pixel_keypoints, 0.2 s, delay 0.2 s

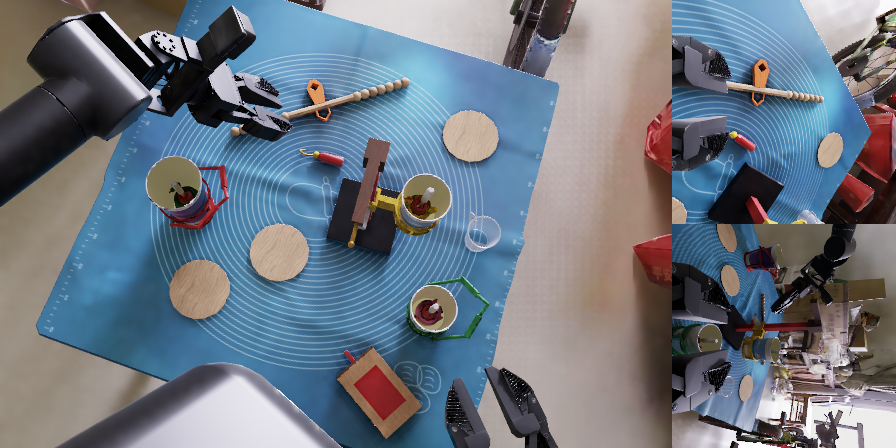R 168 188 725, -32 -83 45, 94 -32 9, 31. L -89 -172 949, 62 8 78, 36 86 -37, 28. Camera 941, 0 -28 -96

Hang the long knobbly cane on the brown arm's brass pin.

R686875500622746500657726500 L389301522445347529436304523
